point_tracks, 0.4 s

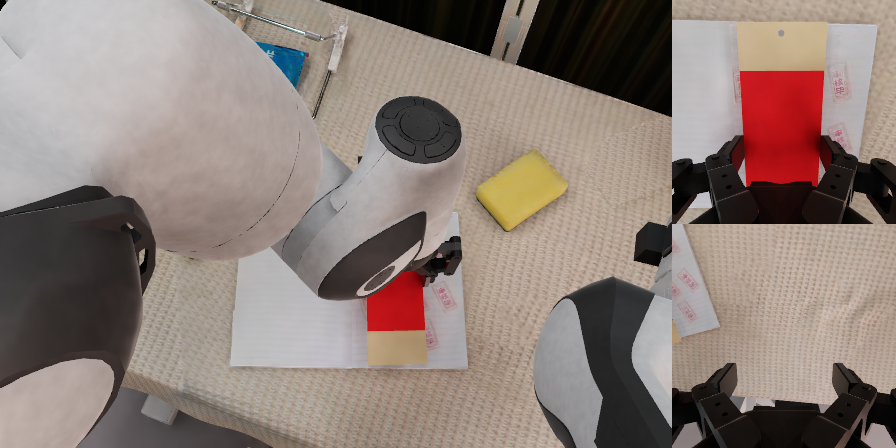R 276 142 661, 0 42 91, 96 24 -11, 85. L 71 64 836, 2 43 90, 100 -1 -2, 65. Camera 837, 0 -42 -91
0: (679.3, 338.1, 0.552)
1: (568.3, 357.5, 0.666)
2: (678.5, 386.3, 0.655)
10: (401.4, 236.2, 0.728)
11: (430.0, 276.2, 0.836)
12: (359.6, 277.0, 0.837)

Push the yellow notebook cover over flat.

10: (414.4, 241.5, 0.754)
11: (433.7, 279.6, 0.862)
12: (377.4, 279.5, 0.863)
